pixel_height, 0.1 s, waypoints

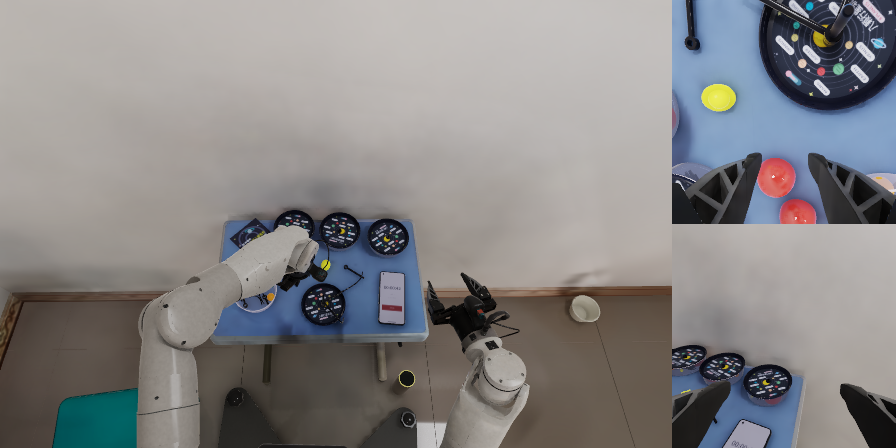R 280 952 388, -24 27 93, 97 -1 26, 82. L -76 1127 487, 1 99 16, -49 15 -86, 36. Camera 1197, 2 87 50, 100 -2 0

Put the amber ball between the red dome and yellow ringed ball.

L281282067487474489501
